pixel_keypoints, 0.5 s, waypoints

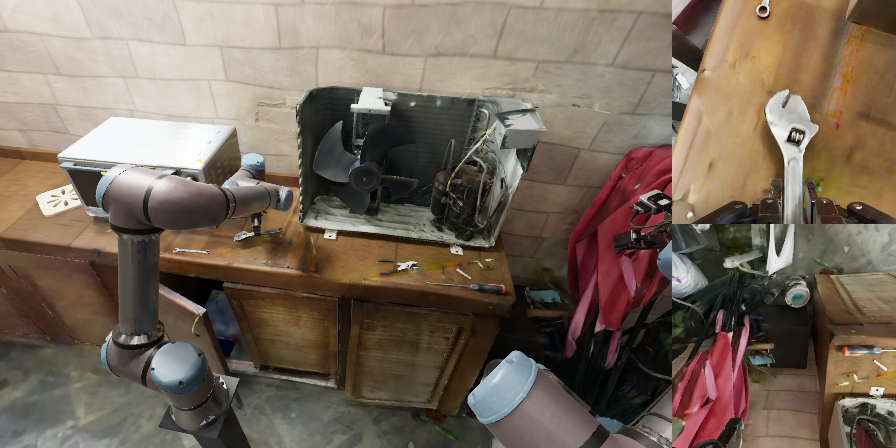R 692 62 875, 11 30 95, -98 -11 14, 88. L -299 27 1446, -8 76 65, -14 -65 74, 21. Camera 1069, 0 -73 -69

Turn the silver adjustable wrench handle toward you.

L421478498425509497422514509
